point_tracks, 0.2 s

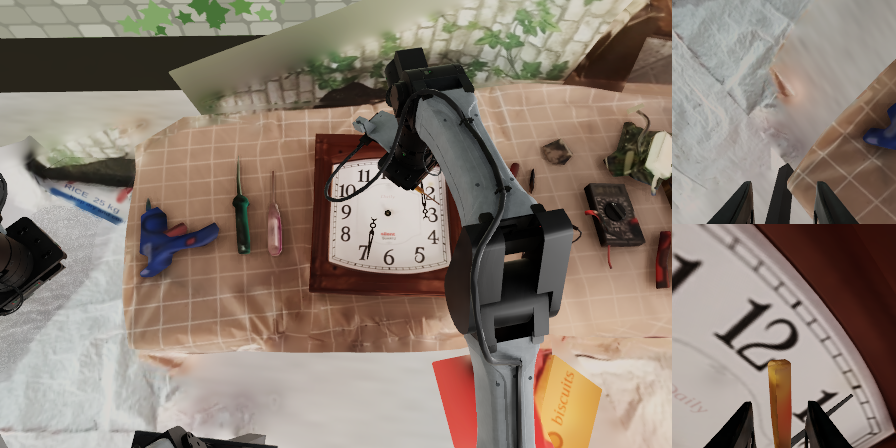R 125 -81 749, 6 32 94, 68 -71 20, 27. L -384 71 550, -25 28 93, 65 -66 38, 31. Camera 702, 0 -39 -92
0: (416.2, 143.1, 0.636)
1: (399.3, 187.0, 0.744)
2: (416.6, 168.6, 0.754)
10: (-11.4, 260.1, 0.438)
11: (53.4, 265.2, 0.559)
12: (17.0, 293.6, 0.540)

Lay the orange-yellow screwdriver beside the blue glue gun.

0: (415.6, 144.2, 0.642)
1: (398.8, 187.6, 0.750)
2: (416.1, 169.3, 0.760)
10: (-11.6, 260.1, 0.438)
11: (53.5, 265.1, 0.559)
12: (16.6, 293.9, 0.540)
